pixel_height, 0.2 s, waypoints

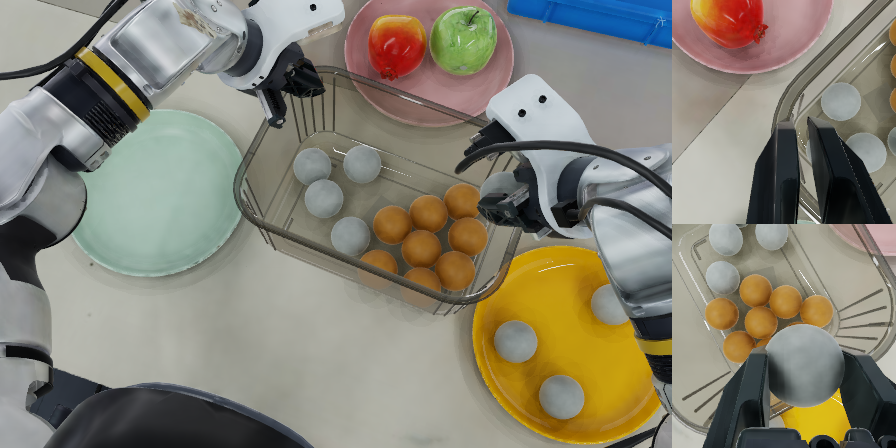R 141 542 239, -34 87 37, 80 5 60, 33. L -17 573 373, 56 80 21, 37 -1 -93, 7. Camera 695, 0 93 37, 100 0 0

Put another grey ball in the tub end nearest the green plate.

R485183148501503498489 L319082122500500500493
